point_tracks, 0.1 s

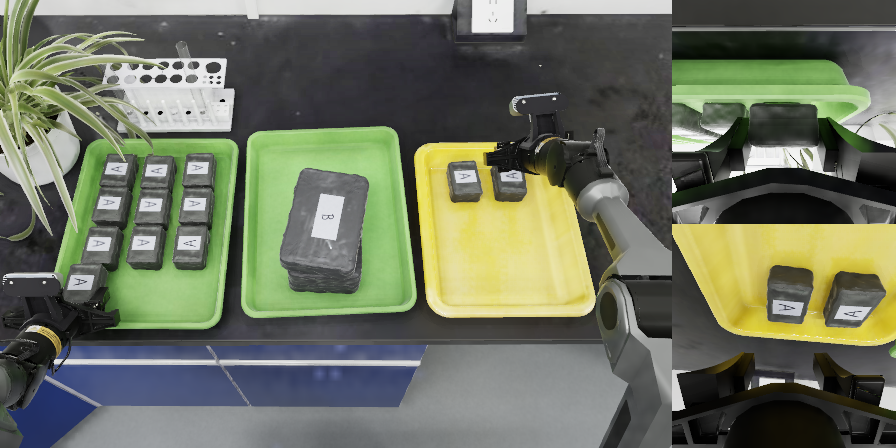R 314 -124 956, 0 -21 98, -100 10 2, 62. L -402 114 900, -1 -36 93, -100 1 0, 53. Camera 896, -1 -48 -88
0: (549.3, 156.9, 0.839)
1: (547.7, 147.8, 0.955)
2: (498.5, 152.7, 0.957)
10: (45.4, 337.7, 0.788)
11: (57.9, 296.2, 0.900)
12: (104.1, 296.0, 0.900)

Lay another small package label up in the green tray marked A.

0: (554.7, 163.0, 0.850)
1: (552.0, 160.9, 0.969)
2: (504.1, 162.6, 0.970)
10: (53.3, 339.9, 0.802)
11: (79.4, 299.8, 0.915)
12: (99.3, 299.8, 0.914)
